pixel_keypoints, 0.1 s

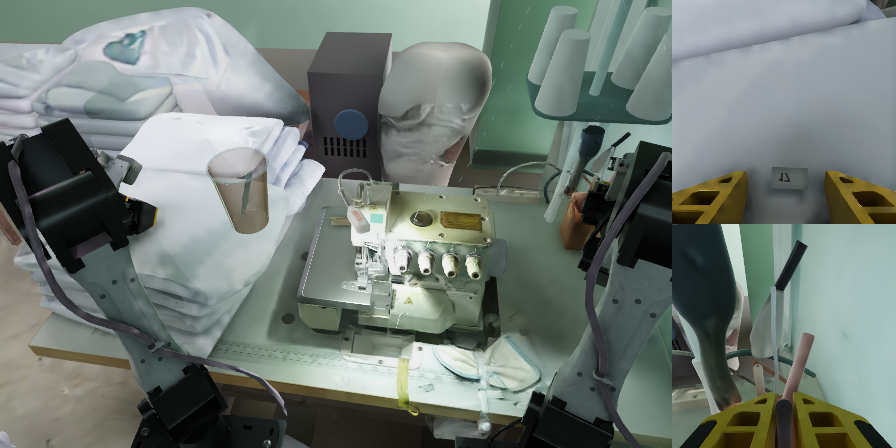R 485 -63 837, 33 -55 77, 94 19 -28, 8. L -362 -29 889, 41 -8 91, 88 29 -37, 42. Camera 699, -5 -73 -68

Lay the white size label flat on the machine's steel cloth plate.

R780505500766448500779452502 L252485501322487499296472502
